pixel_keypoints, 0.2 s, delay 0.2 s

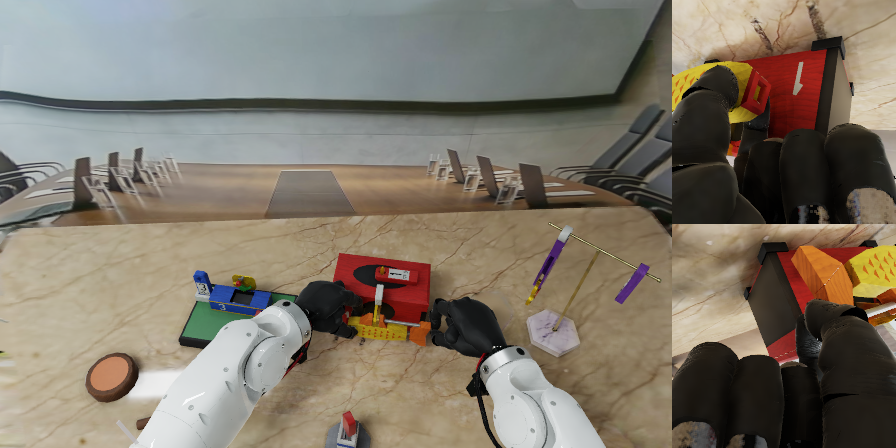R 165 181 821, -84 8 53, -30 74 -60, 0, tips 20 -140 178, 16 -148 178, -3 -130 114, 11 -124 105, 25 -126 96. L 40 186 854, 69 58 43, 17 -70 69, 15, tips -9 142 199, -11 157 185, -25 138 99, -4 131 97, 12 130 94. Camera 810, -2 -70 -71

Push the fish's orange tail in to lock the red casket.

R654654502587643502584658502t500500500 L476599500522643494521657506t500500500i500500500
